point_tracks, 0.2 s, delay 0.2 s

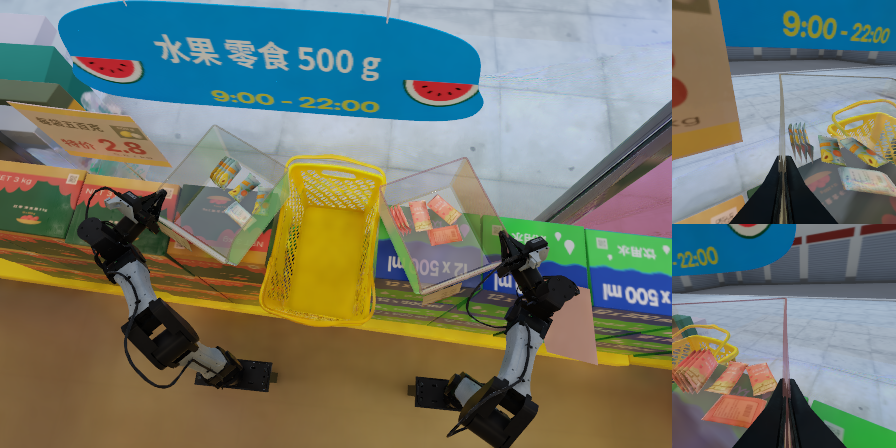R 414 30 1066, -37 -86 36, 93 -33 17, 3. L -449 -76 1108, 56 -77 31, 83 51 -25, 3. Camera 1408, -1 -35 -94
0: (529.3, 280.2, 1.023)
1: (499.7, 237.8, 1.064)
2: (507.8, 234.7, 1.068)
10: (127.7, 230.2, 1.071)
11: (164.3, 196.4, 1.105)
12: (157.8, 192.0, 1.111)

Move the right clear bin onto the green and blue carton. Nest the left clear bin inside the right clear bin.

0: (533.9, 276.3, 0.995)
1: (504.7, 232.4, 1.038)
2: (512.0, 229.9, 1.041)
10: (124.0, 224.2, 1.045)
11: (161.0, 189.4, 1.081)
12: (155.3, 185.7, 1.086)
